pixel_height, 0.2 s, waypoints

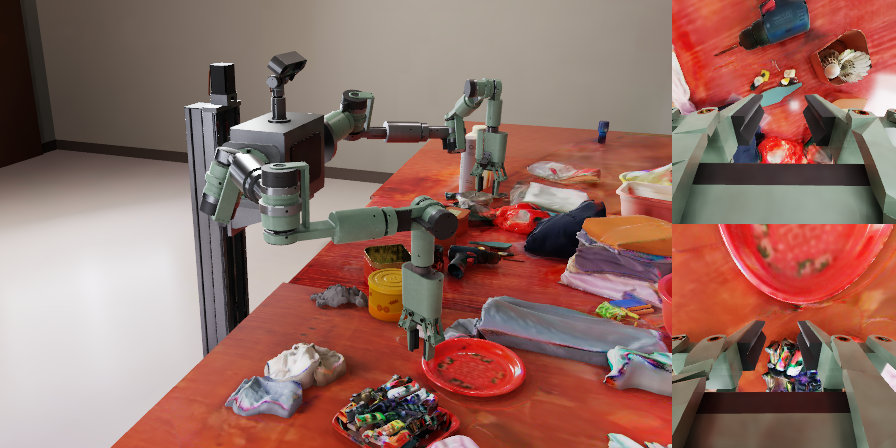R 187 771 1314, 4 100 6, 63 2 -78, 34. L 496 659 2136, -1 100 0, -79 0 61, 43. Base. Camera 874, 0 34 94, 100 0 0

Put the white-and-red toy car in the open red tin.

R413358101497520503502 L487190215500500500501 B500500500
